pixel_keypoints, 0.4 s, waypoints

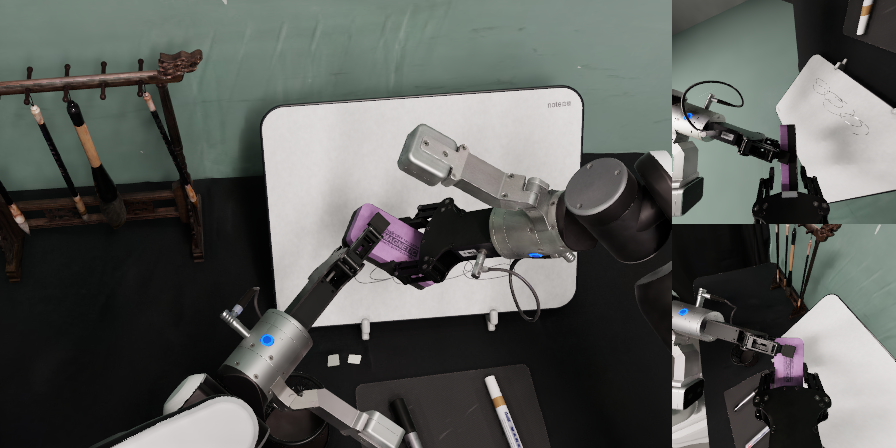R 73 23 952, -67 12 73, 34 -83 45, 48. L 30 13 949, 56 -67 49, -40 30 87, 50. Camera 1096, 0 -51 -86

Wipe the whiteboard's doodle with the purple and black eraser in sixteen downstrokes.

R702500547621516569625485541 L333757430400630435420609435
